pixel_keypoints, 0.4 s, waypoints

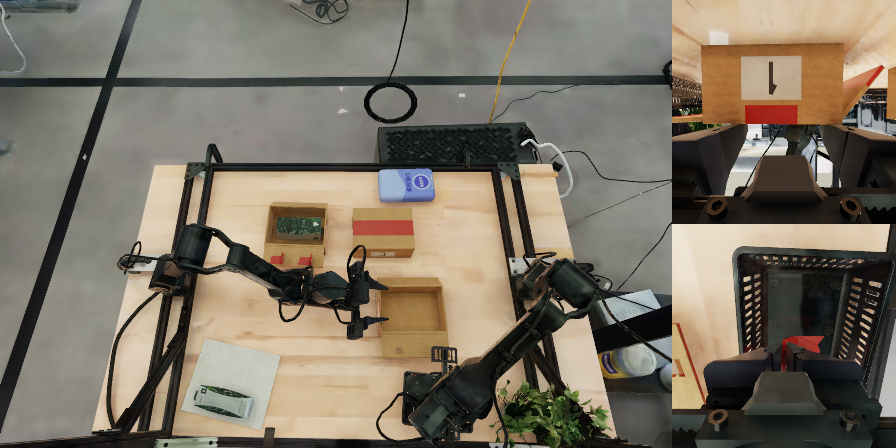R 233 381 919, 3 41 91, -8 91 -40, 2. L 116 195 991, 94 18 30, 4 -91 41, 68. Camera 1059, -2 -41 -91

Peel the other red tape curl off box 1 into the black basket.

R613748518602746514601756517 L501609499547591501547647498
